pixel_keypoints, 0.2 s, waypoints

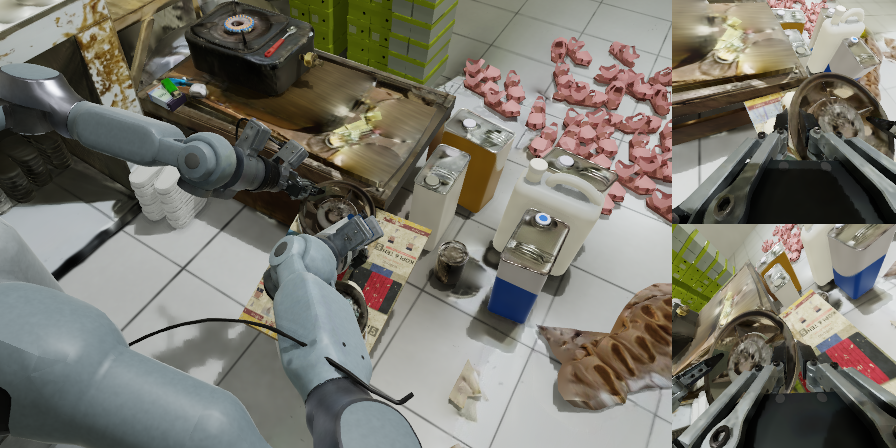R 54 26 1031, 35 -12 93, 55 83 -10, 15. L -36 -73 1084, 61 11 78, 64 51 -57, 14. Camera 927, 0 -63 -78

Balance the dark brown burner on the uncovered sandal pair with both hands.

R507539507524516505530529507 L445438508487455511481448503
